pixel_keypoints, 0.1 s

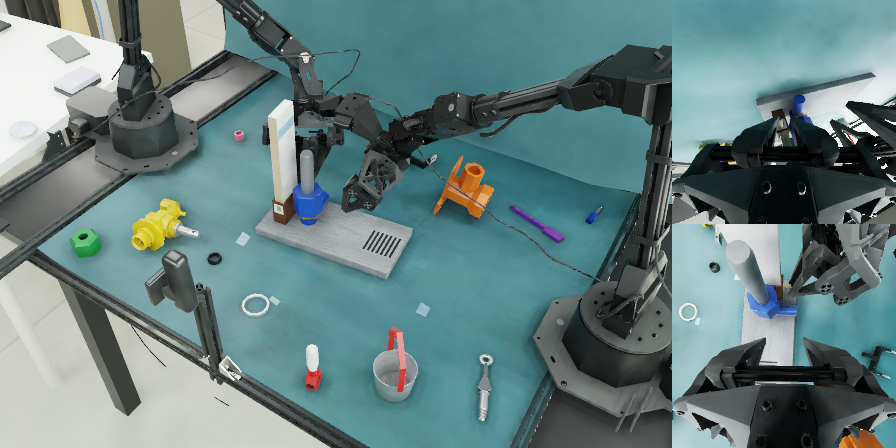R 30 -58 1104, -54 44 72, 38 -63 67, 64. L -59 -85 1163, 2 98 17, 86 7 -51, 19. Camera 796, 0 -73 -69

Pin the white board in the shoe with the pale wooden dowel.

R559397500507474498527428502 L464338504473438504455436503
